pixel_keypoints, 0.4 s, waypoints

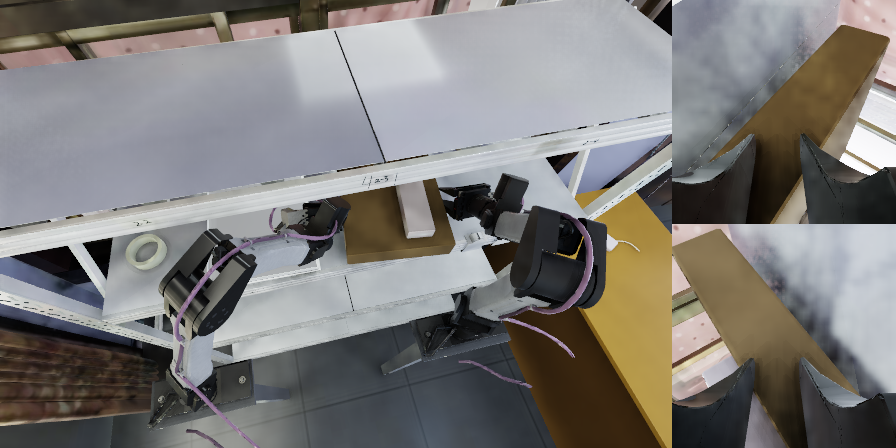R 306 -83 877, -27 -42 87, 7 89 45, 33. L 1 -45 874, 0 -43 90, -5 -90 -43, 32. Camera 813, 0 -48 -88

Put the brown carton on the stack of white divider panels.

R611476466580439459578462458 L493495434500448432502479442
